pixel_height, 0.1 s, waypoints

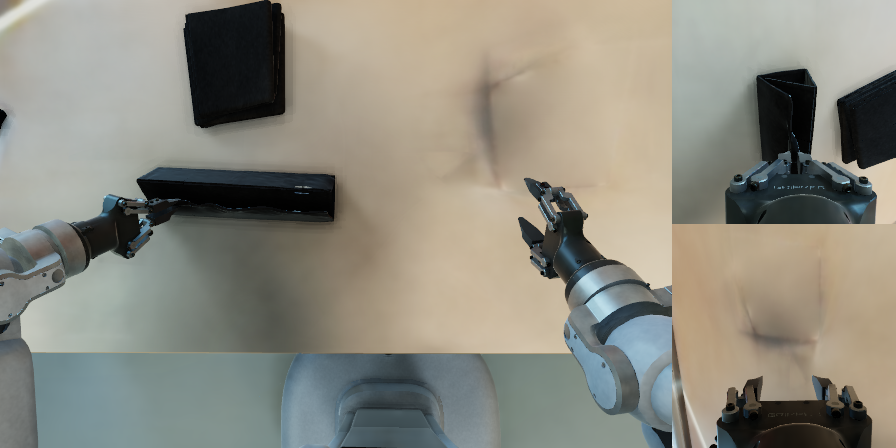R 194 715 95, -17 77 61, 1 62 -79, 59. L -322 785 107, 43 80 41, 6 -48 87, 9. Camera 875, -9 99 9, 100 9 0

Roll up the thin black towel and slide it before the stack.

R527202159500500500501 L176198086499499500491
